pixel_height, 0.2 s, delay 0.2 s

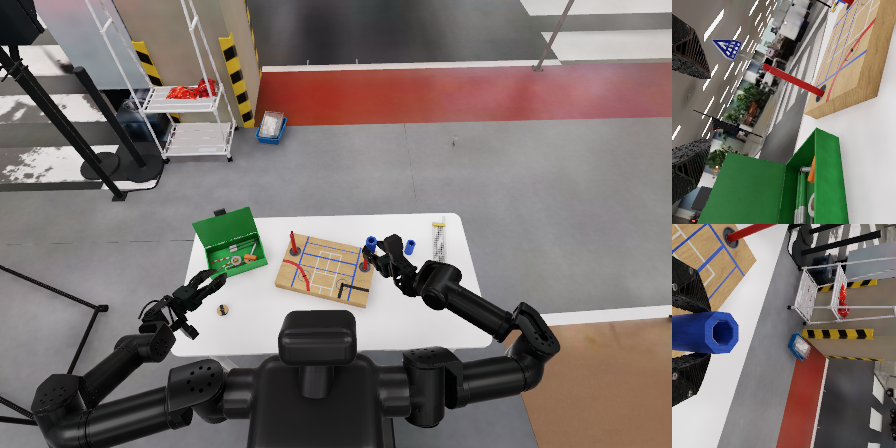R 118 1080 612, -37 51 77, 90 0 43, 36. L -406 1101 525, 54 25 81, -81 41 42, 57. Camera 1327, 0 84 55, 100 1 0

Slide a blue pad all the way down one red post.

R369243247500492500464 L220271226500500500501
